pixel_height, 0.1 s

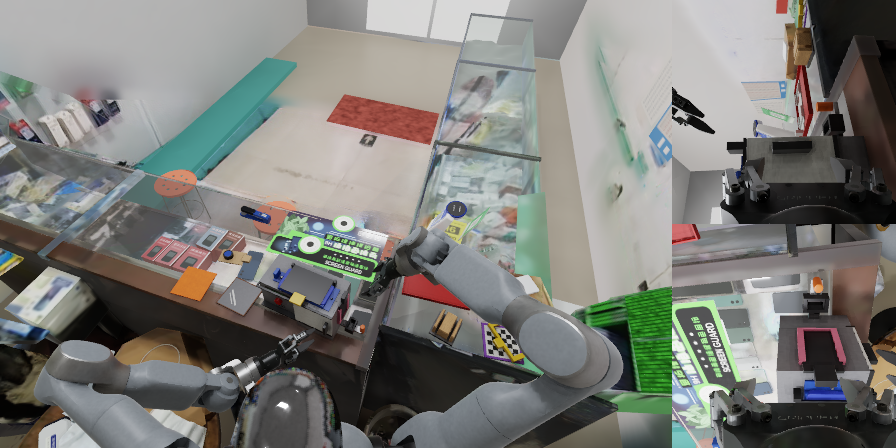R 104 912 589, -44 87 23, -44 2 -90, 86. L -66 1052 485, 82 9 57, -8 100 -5, 69. Camera 1154, 0 74 67, 100 -1 0

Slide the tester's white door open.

R369283241500500500501 L313336105501500499501
